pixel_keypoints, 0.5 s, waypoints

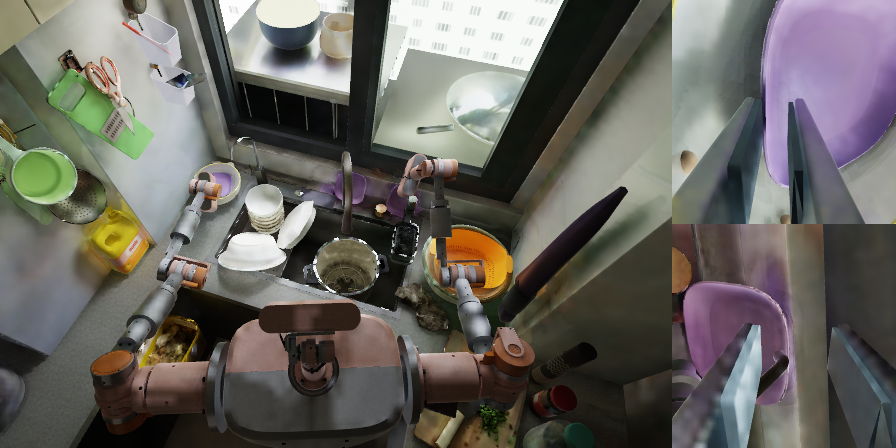R 253 -162 1465, -7 2 100, 35 -94 4, 29. L -490 -116 1584, -6 2 100, -6 -100 2, 11. Camera 1507, 2 -56 -83

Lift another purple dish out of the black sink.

R574429503565443503568430503 L373452496380449496381464496
